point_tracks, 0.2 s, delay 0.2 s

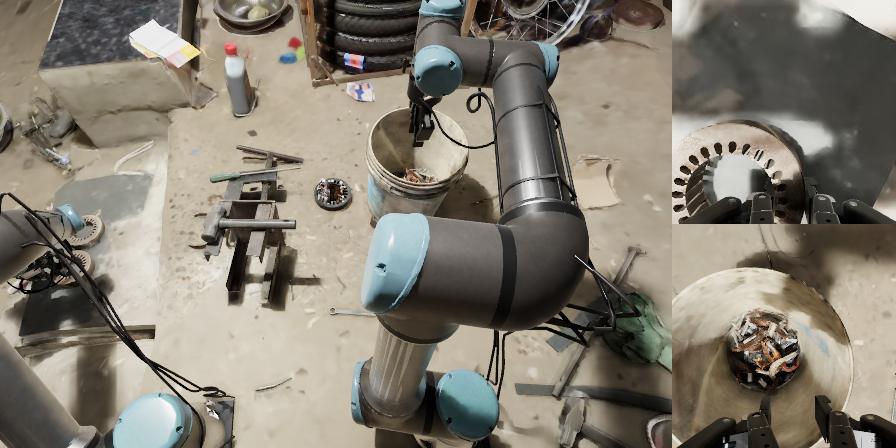R 188 -207 948, 1 56 83, 7 83 -55, 43. L -849 158 1224, 2 56 83, -83 48 -30, 27. Camera 1004, -2 -56 -83
0: (424.8, 93.7, 0.848)
1: (413.6, 126.5, 0.965)
2: (418.3, 145.4, 0.930)
10: (31.0, 256.5, 1.124)
11: (48.4, 279.9, 1.217)
12: (64.5, 271.9, 1.231)

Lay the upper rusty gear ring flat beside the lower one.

0: (424.8, 93.7, 0.848)
1: (413.6, 126.5, 0.965)
2: (418.3, 145.3, 0.930)
10: (31.1, 256.6, 1.125)
11: (44.6, 281.8, 1.214)
12: (68.2, 270.1, 1.235)
